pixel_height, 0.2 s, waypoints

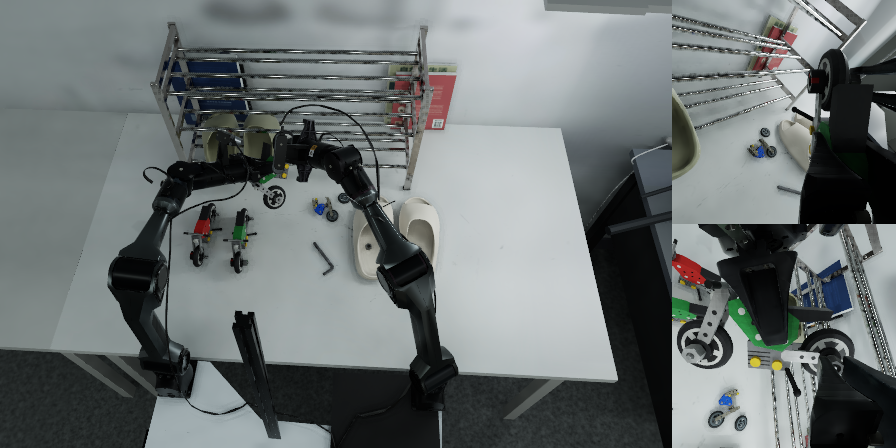R -123 1020 819, -55 52 65, 14 -71 69, 16. L -172 1063 795, 84 35 42, 55 -52 -65, 23. Camera 1351, -1 86 51, 100 1 0

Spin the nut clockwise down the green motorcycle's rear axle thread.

R290145327476522530497 L271165289500501501477
